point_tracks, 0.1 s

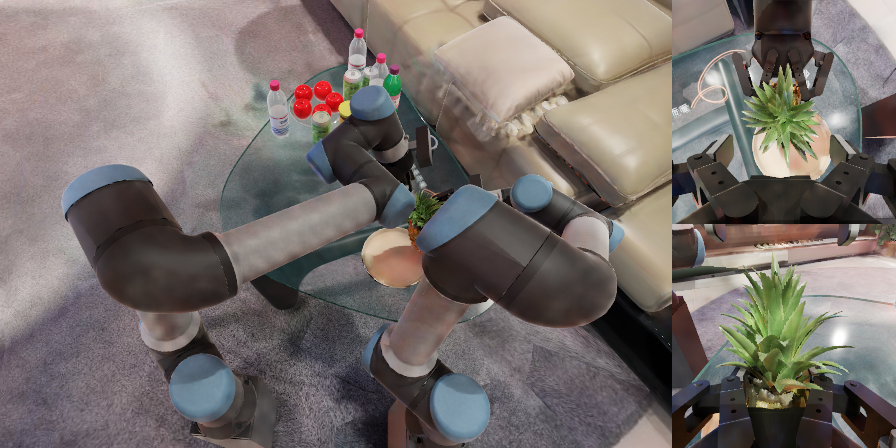R 222 -15 1062, -92 16 37, 7 -84 53, 43. L 177 -74 980, 40 52 75, -7 84 -54, 85. Camera 1081, 1 -53 -85
0: (471.3, 210.0, 1.018)
1: (423.4, 228.6, 1.045)
2: (422.2, 208.0, 1.079)
10: (396.3, 160.4, 0.889)
11: (411.5, 211.1, 0.951)
12: (410.4, 175.7, 1.008)

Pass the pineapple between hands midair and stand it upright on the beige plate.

0: (471.3, 209.9, 1.018)
1: (423.0, 222.0, 1.056)
2: (422.6, 214.2, 1.068)
10: (397.2, 165.0, 0.896)
11: (412.0, 209.8, 0.967)
12: (410.9, 183.4, 1.008)
